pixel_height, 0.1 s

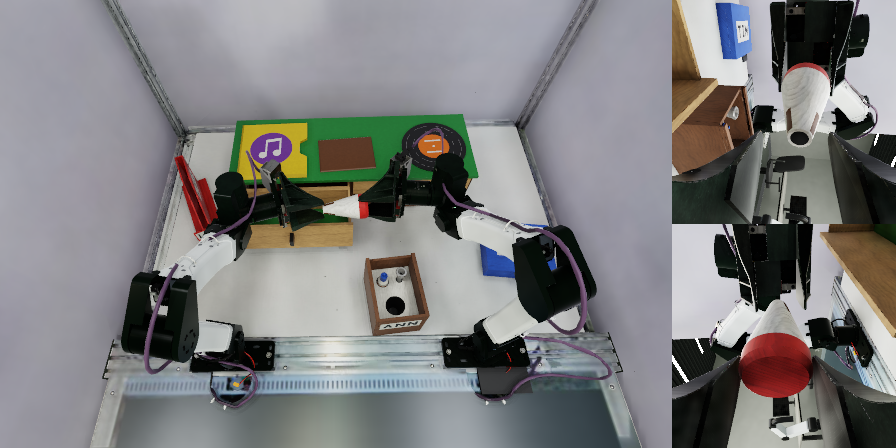R 49 708 458, -99 5 11, 5 100 -2, 56. L -58 715 452, 95 7 31, 7 -100 2, 52. Camera 956, -2 87 50, 100 2 0

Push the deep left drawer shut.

R375217243498500494459 L309214227504495515500
